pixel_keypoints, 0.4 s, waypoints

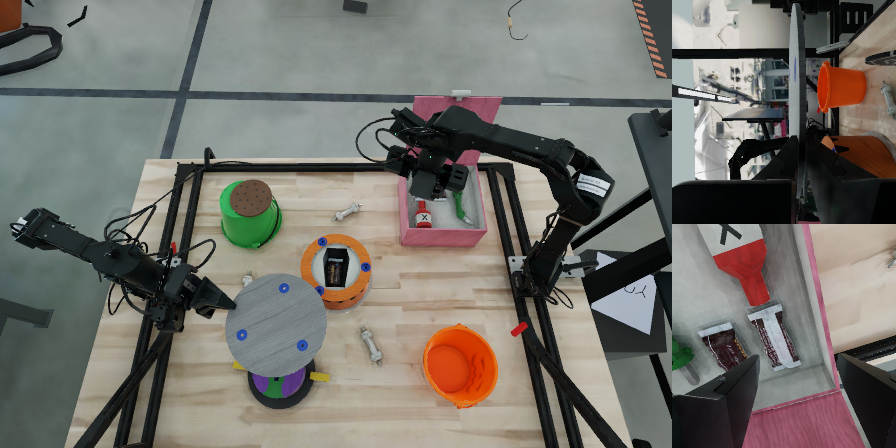R 208 -111 905, 0 26 96, -95 -31 9, 49. L -198 153 687, 94 29 -16, 2 43 90, 4. Camera 919, -2 -44 -90

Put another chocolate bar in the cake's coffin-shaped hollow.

R599397532602428530572429525 L341590500398621496394618504
